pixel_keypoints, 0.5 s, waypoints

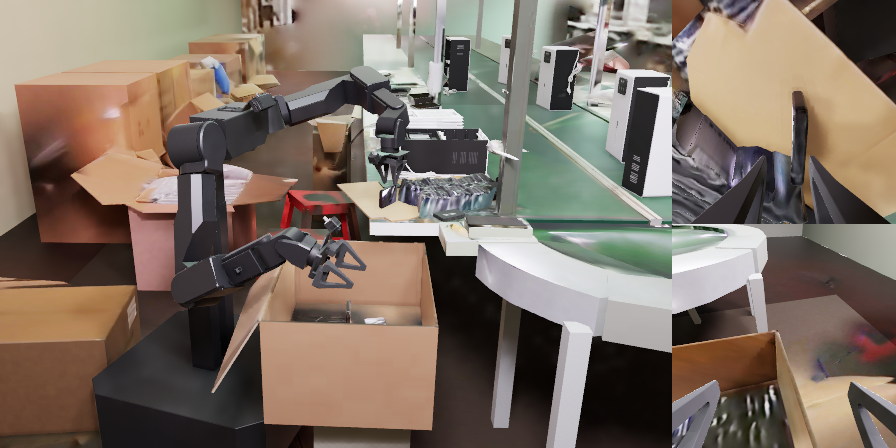R 43 115 1451, 89 42 -17, -32 32 -89, 99. L 165 -133 1952, 3 94 34, -81 -17 56, 33. Camera 631, 0 -94 -34

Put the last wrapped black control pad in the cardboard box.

R472542500 L552394507542447509559453507
